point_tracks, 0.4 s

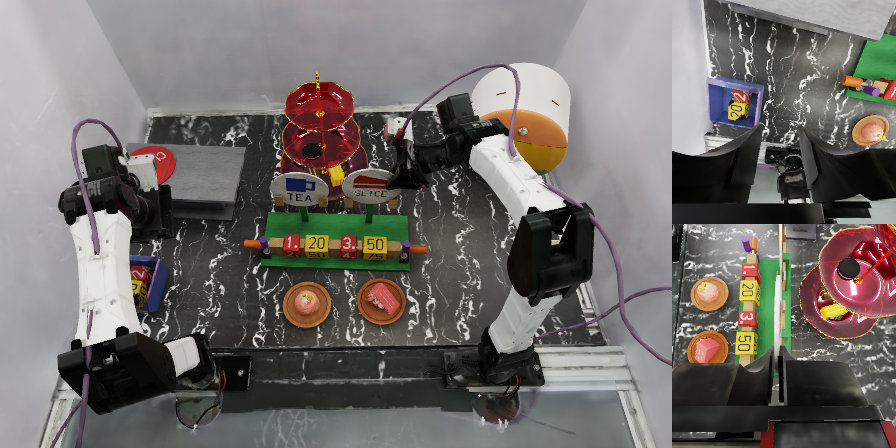R 113 -90 913, -85 22 47, 4 -87 49, 4. L -351 19 851, -5 6 100, 99 -14 6, 45. Camera 940, -2 -51 -86
0: (443.4, 166.1, 0.857)
1: (388.9, 186.7, 0.907)
2: (388.7, 177.5, 0.919)
10: (134.4, 230.8, 0.732)
11: (176.1, 231.3, 0.853)
12: (143.2, 235.9, 0.849)

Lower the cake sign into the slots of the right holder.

0: (442.2, 168.2, 0.867)
1: (388.8, 188.7, 0.919)
2: (388.6, 181.2, 0.929)
10: (134.4, 230.9, 0.732)
11: (176.2, 231.3, 0.853)
12: (143.1, 235.9, 0.849)
